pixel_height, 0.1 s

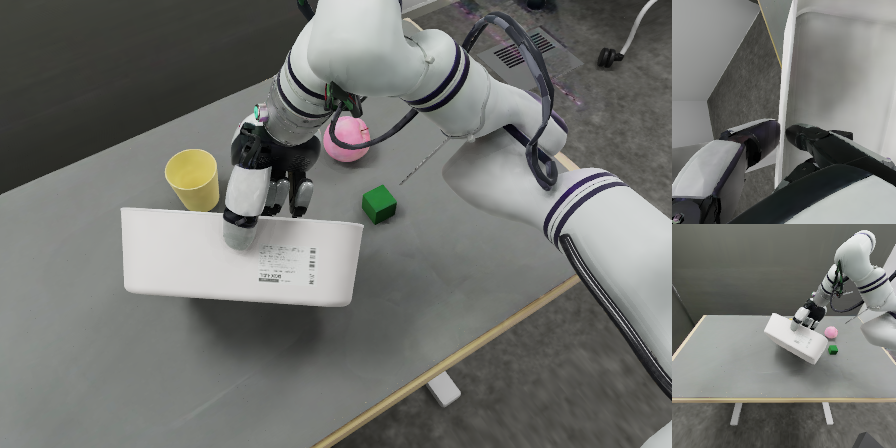R -107 519 303, -26 62 -74, -6 75 65, 2, tips 28 58 147, 28 86 151, 9 71 89, -3 72 83, -28 76 80. Camera 751, 0 85 53, 100 0 0

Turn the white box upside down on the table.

R231241233486526504498t500500500i500501500
